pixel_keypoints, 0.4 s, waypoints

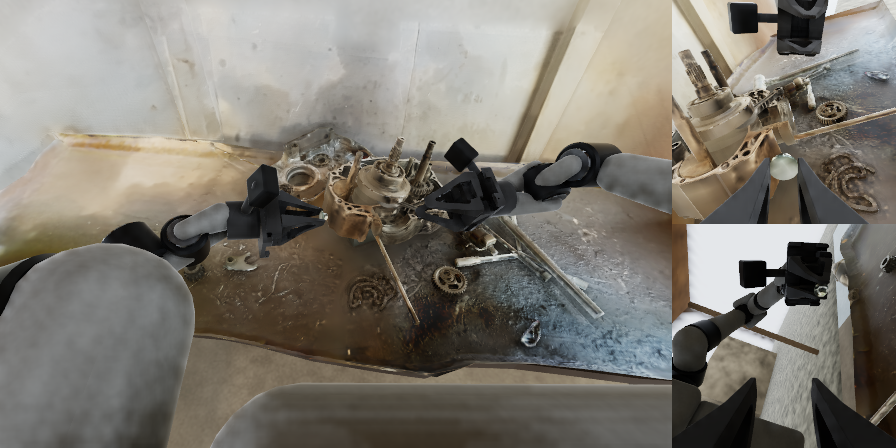R 140 -26 506, -97 12 -21, -14 41 90, 34. L -31 -11 523, 95 -4 32, 19 89 -43, 16. Base. Camera 550, 0 -70 -72

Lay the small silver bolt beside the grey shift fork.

R668461502608459499592485508 L394480514467502561466487549 B500500500
